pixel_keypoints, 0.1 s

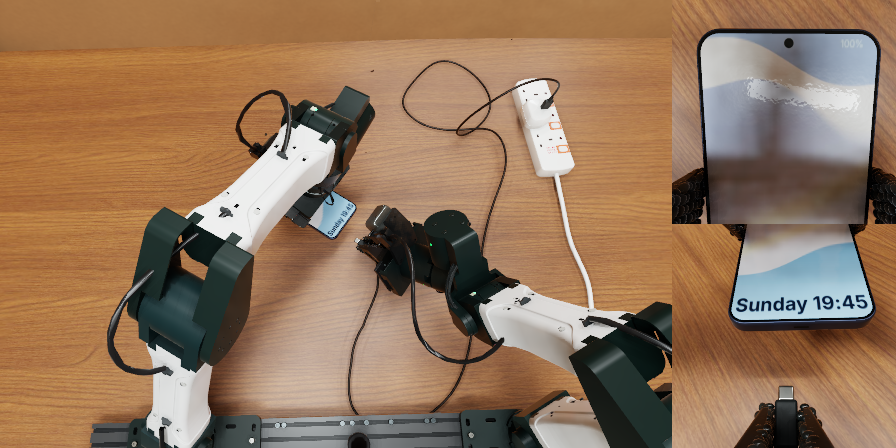R 55 36 756, -69 -23 68, 57 -76 33, 10. L -54 -49 770, -22 21 95, 57 -77 30, 76. Camera 789, 0 -35 -94

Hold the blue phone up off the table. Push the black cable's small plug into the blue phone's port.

R593553487530523489537508483 L480424494477438487458475503
